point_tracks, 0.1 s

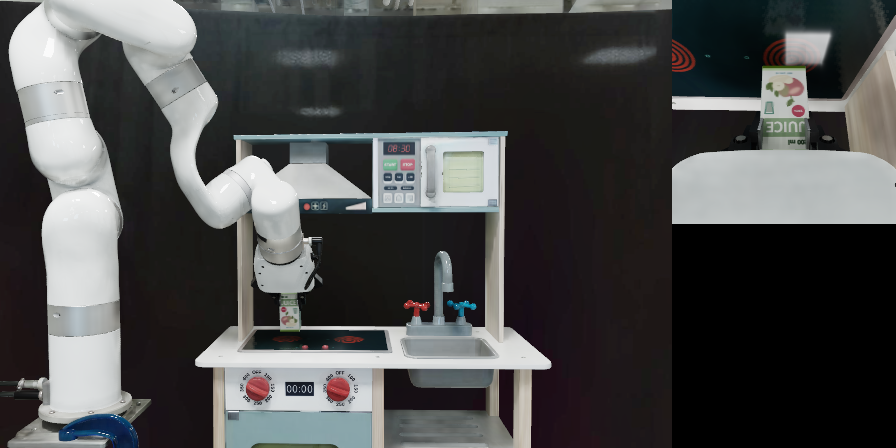R -88 148 1161, 4 67 74, -100 2 4, 31. Camera 269, -1 -100 -4
0: (283.9, 262.3, 1.072)
1: (303.5, 301.2, 1.160)
2: (277.0, 301.5, 1.162)

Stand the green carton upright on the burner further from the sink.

0: (282.6, 270.2, 1.074)
1: (300.6, 308.9, 1.162)
2: (275.9, 308.9, 1.163)
